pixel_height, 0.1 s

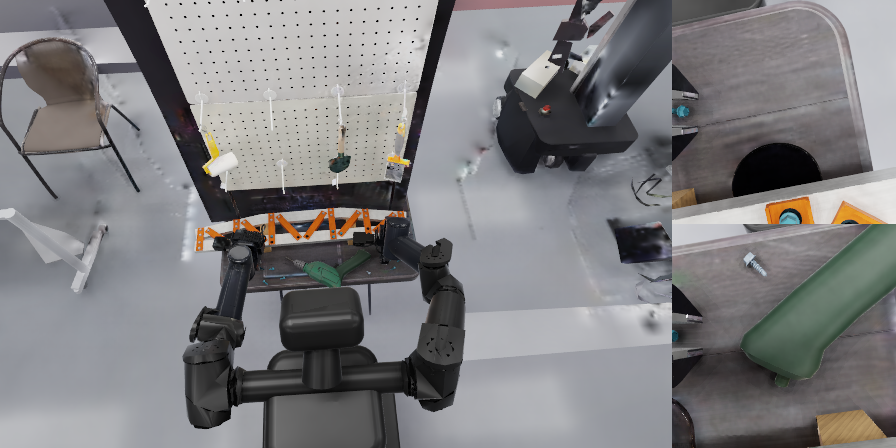R 173 1436 652, -4 100 0, 6 1 100, 19. L -305 1415 621, -4 100 0, 13 0 99, 20. Camera 1452, -1 87 49, 100 1 0

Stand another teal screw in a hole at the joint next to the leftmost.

R384259013500500500501 L257265036500500500501
